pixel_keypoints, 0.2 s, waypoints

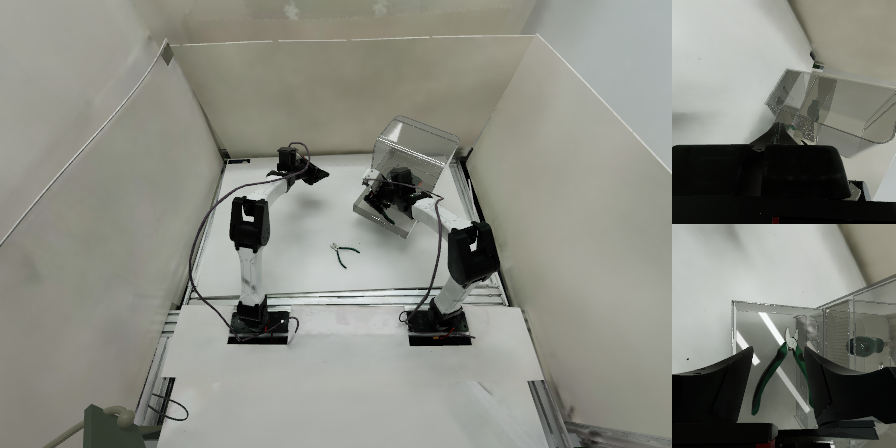R 152 -102 1011, -53 -20 82, 52 -84 13, 64. L -45 -207 1071, 64 -28 71, 39 -68 -62, 0. Camera 954, -2 -52 -85

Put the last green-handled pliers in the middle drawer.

R554466443525477447539448455 L468432500490422500488428500
